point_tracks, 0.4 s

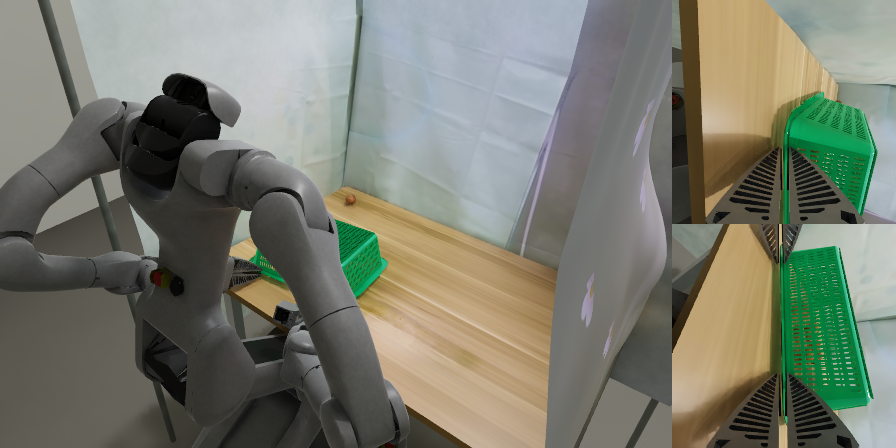R -29 199 1355, 9 -13 99, 27 -95 -15, 7. L -220 131 1456, 62 5 78, 27 -95 -14, 7. Camera 951, 0 -83 -56
0: (319.0, 315.0, 1.236)
1: (323.3, 305.9, 1.357)
2: (326.0, 296.3, 1.353)
10: (222.7, 272.2, 1.362)
11: (258.0, 266.8, 1.454)
12: (255.6, 276.0, 1.458)

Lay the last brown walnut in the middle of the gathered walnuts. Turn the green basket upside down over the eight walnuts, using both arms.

0: (319.5, 315.5, 1.236)
1: (323.1, 308.9, 1.357)
2: (327.2, 294.4, 1.351)
10: (222.9, 271.7, 1.360)
11: (258.9, 264.1, 1.451)
12: (255.3, 277.9, 1.457)
